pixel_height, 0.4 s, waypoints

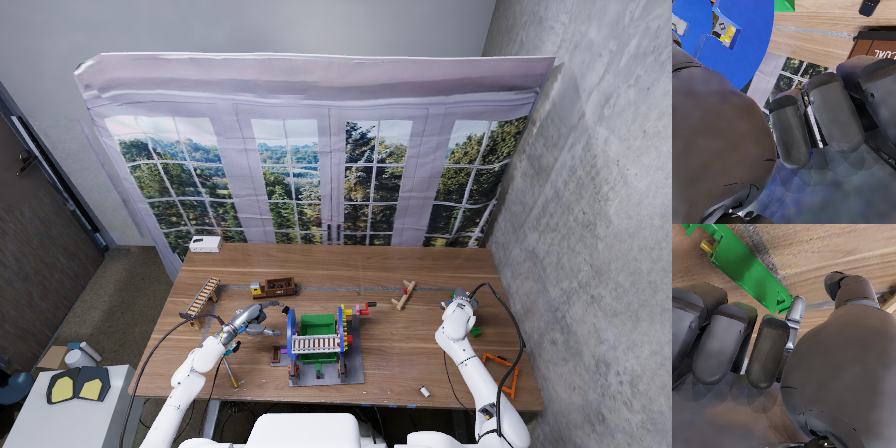R 416 1195 726, -14 99 7, -87 -9 -48, 25, tips -71 -144 226, -70 -178 227, -35 -148 128, -15 -150 123, 1 -156 117. L -219 1144 636, 80 60 4, -4 0 100, 93, tips -71 117 219, -73 229 218, -27 155 120, -5 155 118, 13 161 109. Camera 1312, -1 71 70, 100 1 0

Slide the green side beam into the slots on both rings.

R458302114494516492499m500500500 L279321168500500500502t500500500i500500500m500500500l500500500
